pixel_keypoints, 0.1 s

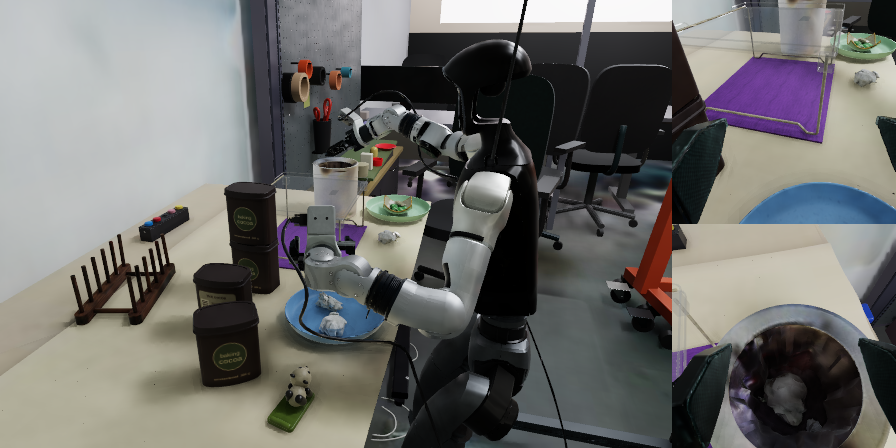R -5 -211 1340, -76 32 57, 48 -33 81, 75. L -26 32 885, 1 -22 97, 100 0 -1, 85. Camera 506, 0 -92 -38

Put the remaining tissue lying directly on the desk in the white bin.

R534355493492388490509378497 L484553500
